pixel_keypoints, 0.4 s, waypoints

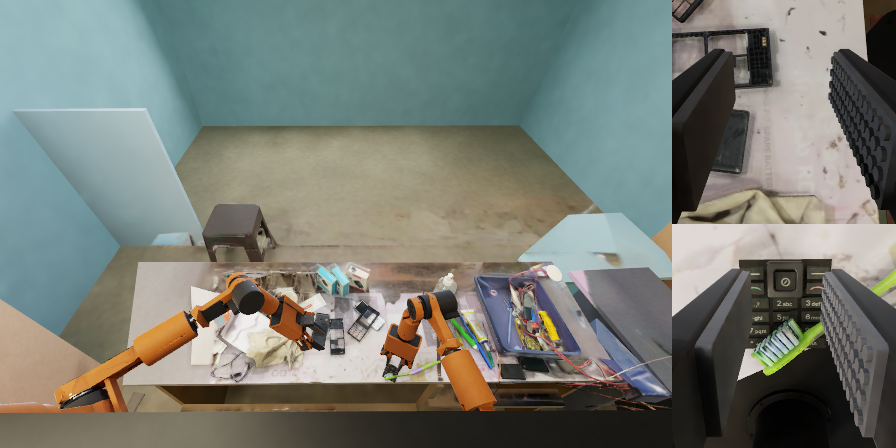R 175 420 874, 0 71 70, 89 32 -32, 26. L -46 333 838, 53 61 59, -2 70 -71, 37. Base. Camera 956, 0 -71 -71

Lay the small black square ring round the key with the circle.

R568667466549687474572703466 L459646500483689497485656504 B500500500
